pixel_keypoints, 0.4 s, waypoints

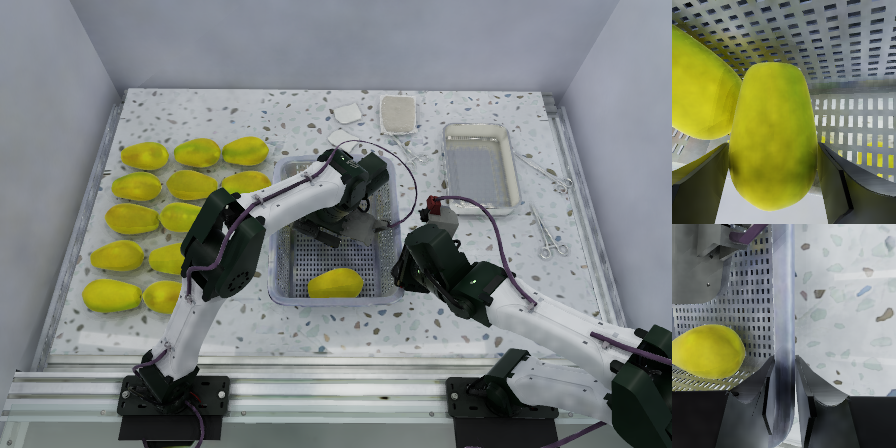R 125 88 942, -26 -23 94, 94 15 30, 14. L -70 -26 1021, -29 19 94, -35 89 -29, 67. Camera 962, 0 -49 -87

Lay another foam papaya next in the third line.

R592601500560567503569568498 L441431392439480415447440404
